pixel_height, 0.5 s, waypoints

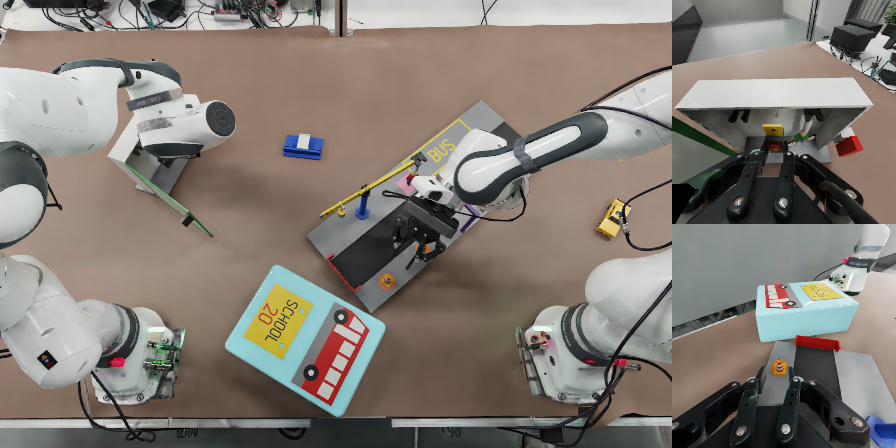R 155 953 253, -47 64 -61, -79 0 61, 36. L -455 921 550, -66 71 25, 38 3 93, 23. Camera 1045, -1 94 34, 100 1 0

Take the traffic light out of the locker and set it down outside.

R402259091500500500499 L172148127503499499477
